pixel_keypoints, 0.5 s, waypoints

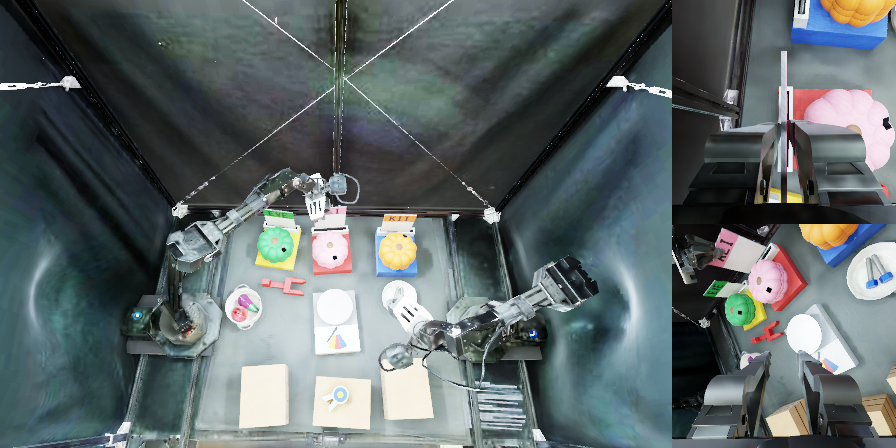R 143 206 919, -45 -10 89, 64 66 39, 23. L -22 -45 1185, 48 35 80, 9 89 -44, 4. Camera 1244, 1 -44 -90

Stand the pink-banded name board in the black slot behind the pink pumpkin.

R586647499550614497561631501 L473458501494485503493478499
